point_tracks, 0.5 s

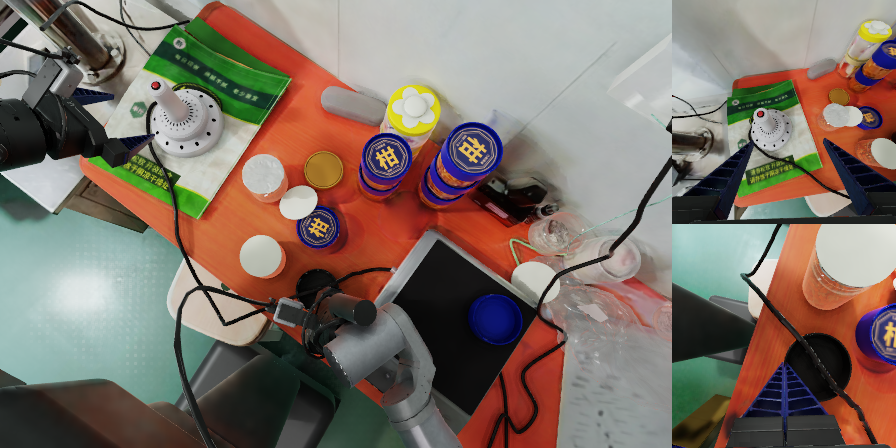R -50 181 823, -42 5 91, 28 -94 18, 3. L -349 -181 672, 49 -39 78, 73 68 -12, 103. Camera 885, 0 -18 -98
0: (336.0, 322.1, 0.715)
1: (310.0, 317.2, 0.821)
2: (313.2, 306.3, 0.825)
10: (54.8, 130.9, 0.579)
11: (153.4, 140.0, 0.665)
12: (105.2, 93.1, 0.680)

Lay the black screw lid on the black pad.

0: (340.6, 325.0, 0.685)
1: (313.3, 318.6, 0.792)
2: (316.2, 308.7, 0.795)
10: (54.8, 131.0, 0.579)
11: (153.5, 140.1, 0.664)
12: (105.1, 93.0, 0.680)
